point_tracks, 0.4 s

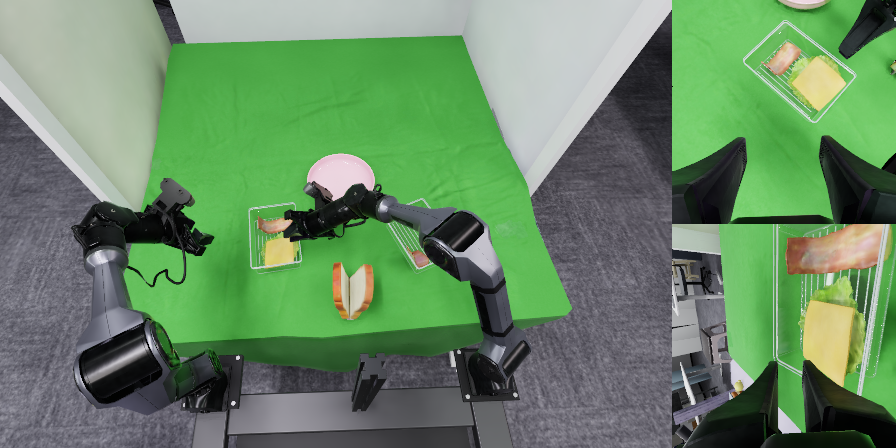R -116 27 942, -79 35 51, 61 32 72, 18. L -300 14 816, 36 5 93, 78 53 -33, 55. Camera 933, -1 -52 -86
0: (326.9, 218.0, 0.880)
1: (284.7, 232.5, 0.928)
2: (295.3, 237.0, 0.955)
10: (154.2, 228.1, 0.705)
11: (210.5, 239.5, 0.804)
12: (188.1, 221.3, 0.829)

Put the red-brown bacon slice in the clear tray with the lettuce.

0: (370.6, 209.1, 0.820)
1: (337.9, 230.1, 0.905)
2: (351.0, 229.9, 0.924)
10: (154.3, 228.1, 0.705)
11: (210.4, 239.4, 0.804)
12: (188.2, 221.3, 0.828)
